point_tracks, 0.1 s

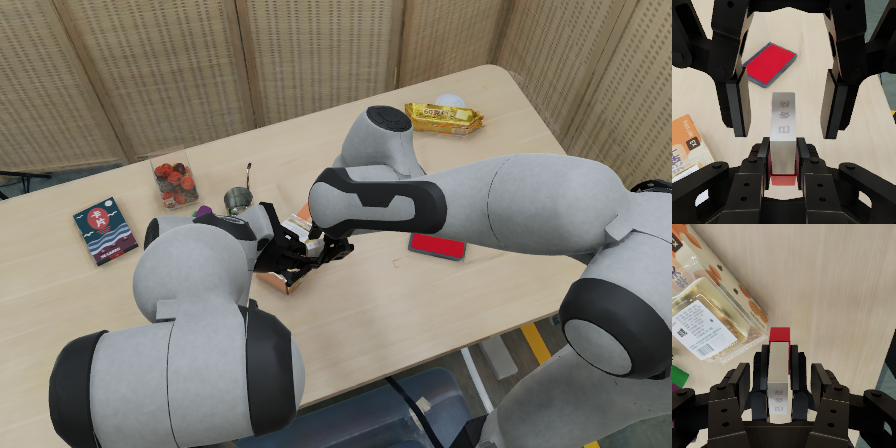R -29 38 1148, -32 59 74, 33 81 -49, 45. L -46 61 1177, 72 11 69, 35 80 -49, 17. Camera 1219, 0 -52 -85
0: (341.8, 204.9, 1.059)
1: (314.7, 230.4, 1.164)
2: (326.0, 259.3, 1.133)
10: (260.6, 251.4, 1.095)
11: (315.0, 264.9, 1.168)
12: (308.5, 248.6, 1.186)

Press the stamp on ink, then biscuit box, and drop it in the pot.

0: (341.2, 205.2, 1.060)
1: (317.5, 239.6, 1.155)
2: (321.9, 250.6, 1.143)
10: (260.5, 251.6, 1.093)
11: (313.4, 261.3, 1.171)
12: (309.8, 252.4, 1.181)
